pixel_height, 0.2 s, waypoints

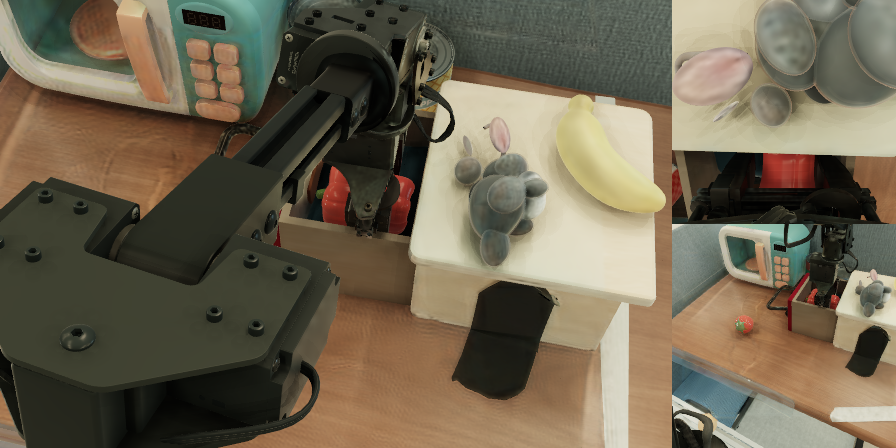R 29 509 351, 1 100 4, -20 4 -98, 48. Camera 579, 0 84 54, 100 0 0

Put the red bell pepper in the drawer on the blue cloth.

R380169100498501501501
